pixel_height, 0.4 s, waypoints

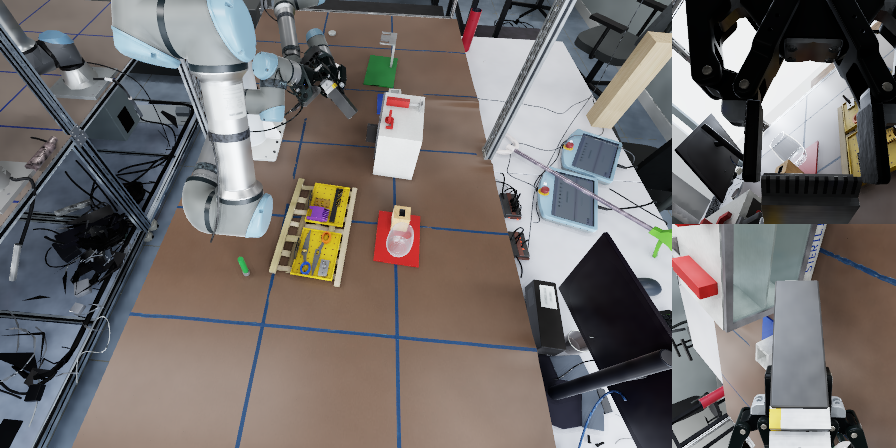R -33 743 1145, 55 57 60, -69 72 -6, 56. L 15 784 1136, 29 21 -93, -71 71 -6, 43. Camera 1014, 1 82 57, 100 -1 0

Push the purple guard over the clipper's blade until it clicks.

R316091285504515519499 L337095230500500500460
